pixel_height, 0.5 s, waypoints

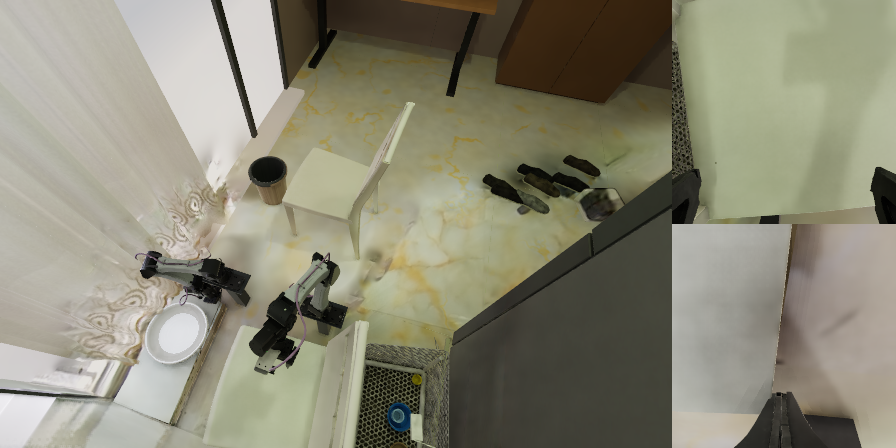R -658 1761 575, 15 99 -6, 20 3 98, 0. L -205 1171 172, -14 89 -44, -94 1 33, 89. Camera 1812, 0 85 52, 100 0 0

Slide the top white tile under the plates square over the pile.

R218306055485501498500 L276360641500500500501
